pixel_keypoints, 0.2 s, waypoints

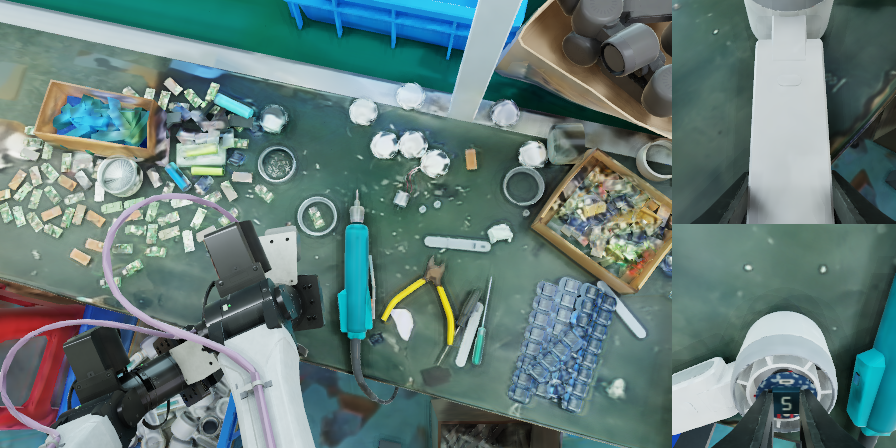R -57 105 785, 14 5 99, 98 -15 -13, 13. L -157 170 833, 68 -32 66, 52 84 -13, 35. Camera 850, -9 -19 -98

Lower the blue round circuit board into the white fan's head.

R439624517452614513466612515 L321734499402693500385652499
